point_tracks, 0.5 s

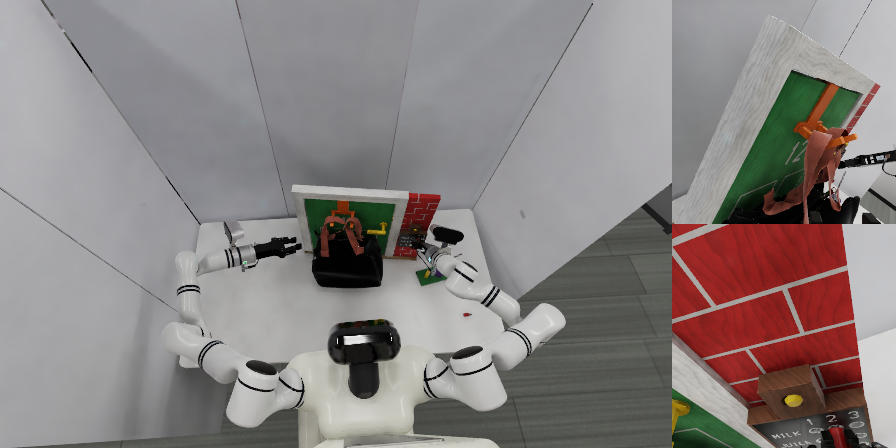R 289 66 1285, -15 -24 96, 96 21 21, 12. L -133 63 1167, 88 -19 43, 47 43 -77, 36. Camera 1371, -2 -49 -87
0: (432.1, 253.3, 1.170)
1: (414.1, 241.7, 1.282)
2: (422.3, 243.5, 1.289)
10: (257.7, 252.1, 1.115)
11: (297.7, 248.1, 1.146)
12: (291.0, 239.8, 1.189)

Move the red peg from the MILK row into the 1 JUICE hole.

0: (431.6, 253.1, 1.167)
1: (415.4, 242.8, 1.281)
2: (420.6, 244.1, 1.285)
10: (257.7, 252.1, 1.115)
11: (297.7, 248.1, 1.146)
12: (291.0, 239.7, 1.189)
